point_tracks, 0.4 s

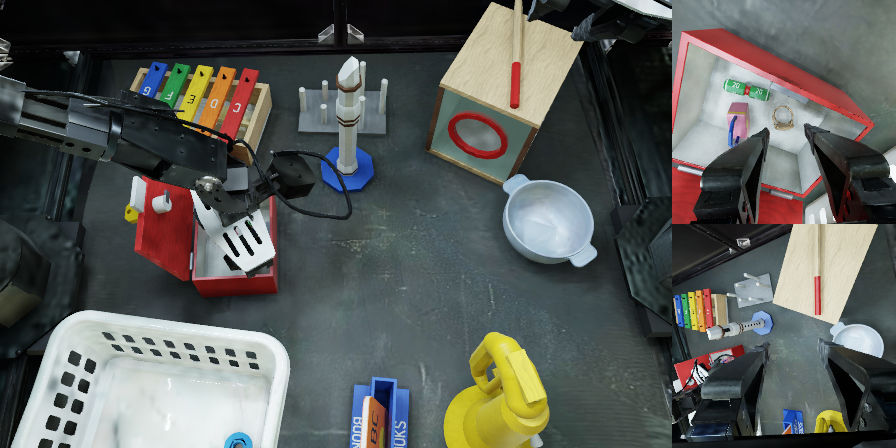R 224 -203 593, -25 1 97, 92 30 23, 45. L -135 37 795, 1 44 90, 54 75 -37, 33. Camera 770, -1 -45 -89
0: (649.9, -29.3, 0.477)
1: (531.3, 9.4, 0.585)
2: (585.4, 34.2, 0.601)
10: (219.9, 210.7, 0.687)
11: (245.8, 266.6, 0.785)
12: (227.0, 236.5, 0.804)

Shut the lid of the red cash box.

0: (650.0, -29.0, 0.477)
1: (531.3, 9.6, 0.586)
2: (585.4, 34.4, 0.601)
10: (218.3, 207.1, 0.679)
11: (245.2, 264.7, 0.776)
12: (225.4, 233.1, 0.797)
